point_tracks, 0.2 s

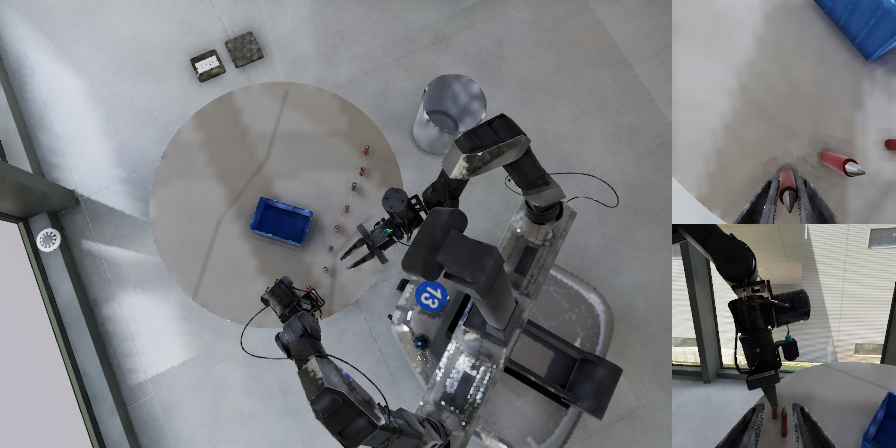R 28 88 923, -81 58 12, -56 -81 16, 21. L -88 203 1014, -10 0 100, 77 -64 8, 13. Camera 1508, 0 -19 -98
0: (390.4, 231.9, 0.909)
1: (353.0, 269.0, 0.920)
2: (343.0, 254.3, 0.927)
10: (302.0, 313.8, 0.894)
11: (306.4, 299.1, 1.015)
12: (296.4, 307.5, 1.013)

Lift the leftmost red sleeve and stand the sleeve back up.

0: (390.4, 232.0, 0.909)
1: (353.0, 269.0, 0.920)
2: (343.0, 254.4, 0.927)
10: (303.6, 315.7, 0.893)
11: (310.1, 299.1, 1.014)
12: (296.1, 310.9, 1.011)
